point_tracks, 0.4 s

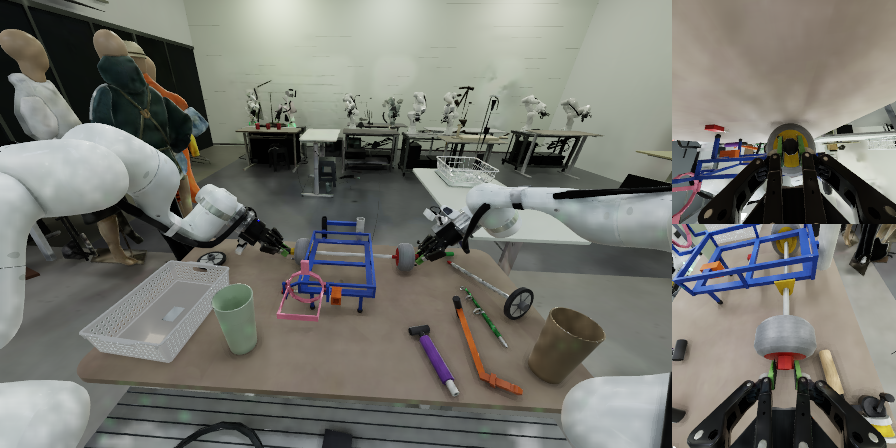R 294 125 889, -71 65 28, 5 -35 94, 28. L -184 101 916, 75 61 27, 6 -46 89, 23. Camera 571, 1 -88 -47
0: (445.8, 237.8, 0.856)
1: (419.7, 262.2, 0.867)
2: (416.3, 255.8, 0.912)
10: (259.2, 231.8, 0.884)
11: (287.5, 248.1, 0.935)
12: (284.7, 254.6, 0.897)

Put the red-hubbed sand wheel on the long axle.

0: (442.2, 237.5, 0.857)
1: (415.3, 260.0, 0.882)
2: (413.9, 257.4, 0.900)
10: (259.2, 233.1, 0.886)
11: (286.6, 251.3, 0.927)
12: (285.3, 254.3, 0.909)
